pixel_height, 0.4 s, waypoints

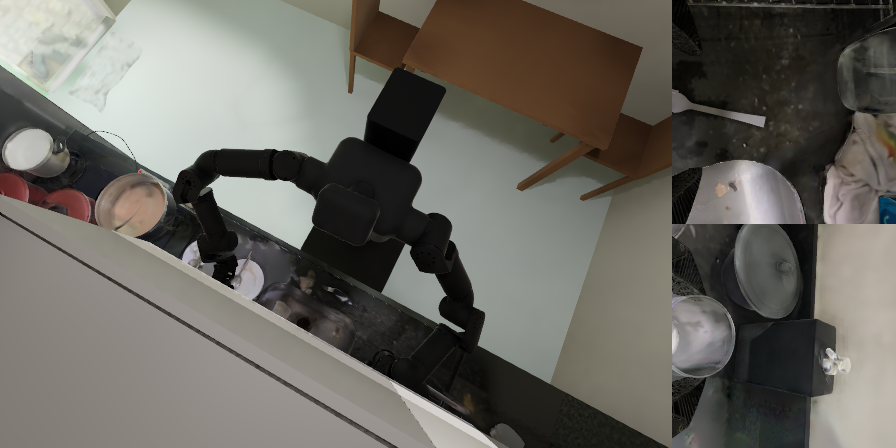R -479 1262 -66, -33 52 -79, -92 0 39, 67. L 89 1307 -289, -27 91 -31, -77 -1 63, 95. Camera 1357, 0 97 25, 100 0 0

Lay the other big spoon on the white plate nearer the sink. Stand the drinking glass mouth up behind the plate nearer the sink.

R213320094500500500459 L360381049500500498500
